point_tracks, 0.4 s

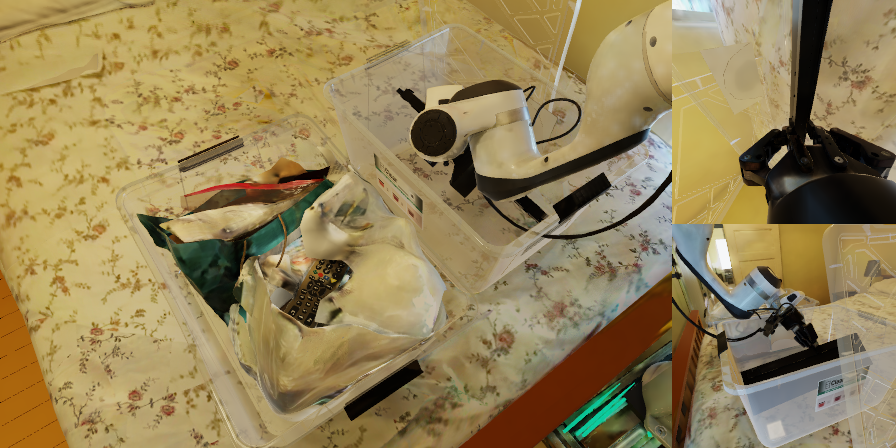R 254 -182 1032, 32 -15 94, -63 71 33, 26. Camera 908, -1 -57 -82
0: (449.5, 137.8, 0.920)
1: (462.6, 130.4, 1.025)
2: (447.3, 146.9, 1.040)

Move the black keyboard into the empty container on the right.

0: (452.6, 140.7, 0.926)
1: (459.5, 138.6, 1.037)
2: (452.9, 145.8, 1.043)
